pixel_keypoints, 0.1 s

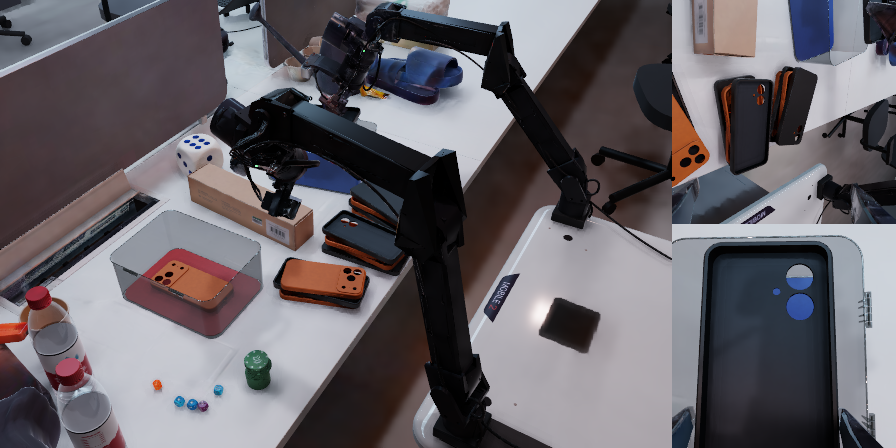R -10 -252 1403, -41 61 68, 31 -61 73, 81. L -50 -82 1050, 24 12 96, 34 -94 4, 87. Camera 853, 0 -77 -63

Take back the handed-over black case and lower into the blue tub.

R515287512488364515501336508 L459409511484396516460486504
